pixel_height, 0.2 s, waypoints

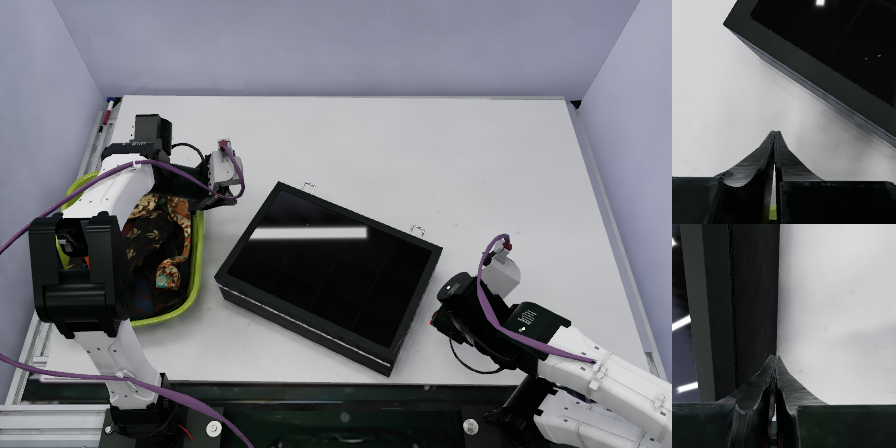R 181 859 340, -9 76 64, 83 41 -38, 0. L -199 828 558, 76 61 23, 14 19 -97, 0. Camera 949, 0 85 52, 100 0 0

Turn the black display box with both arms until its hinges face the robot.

R432317075491475512501 L238209092486514508500
